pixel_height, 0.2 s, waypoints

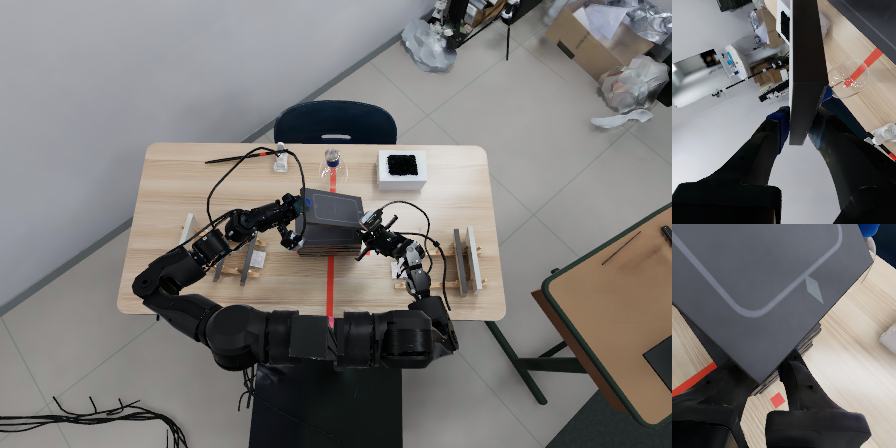R 49 1054 359, -63 55 55, 67 2 74, 0. L -84 916 376, 68 53 51, -56 82 -11, 13. Camera 1210, -1 94 33, 100 1 0

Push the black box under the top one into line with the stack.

R359228150500500497500 L301204299502508507487
